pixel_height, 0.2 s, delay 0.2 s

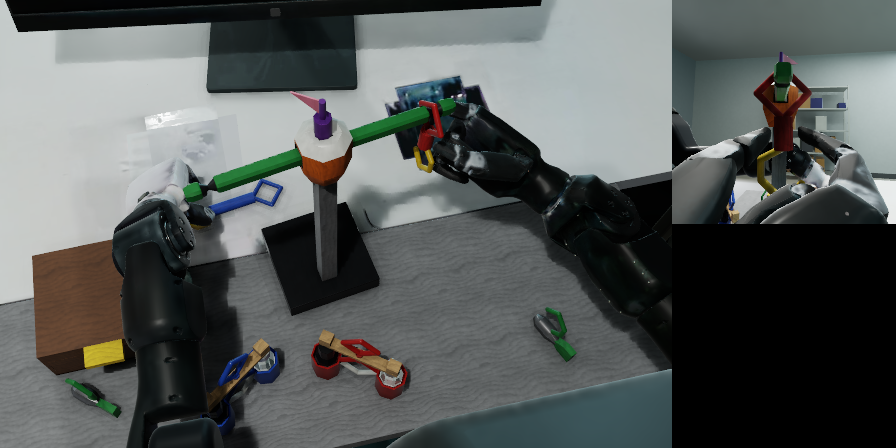R 101 610 437, -82 -49 -31, -35 -2 94, 20, tips 3 90 172, 5 136 184, -7 91 119, -27 92 121, -46 95 119. L -173 837 488, 46 87 19, -38 0 92, 25, tips 14 104 164, 16 154 170, 22 103 108, 41 105 108, 58 110 104. Camera 868, 0 88 48, 100 0 0

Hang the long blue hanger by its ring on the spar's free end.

R451134248500500500525t500495501i500511502 L217206013500500500506i500500500
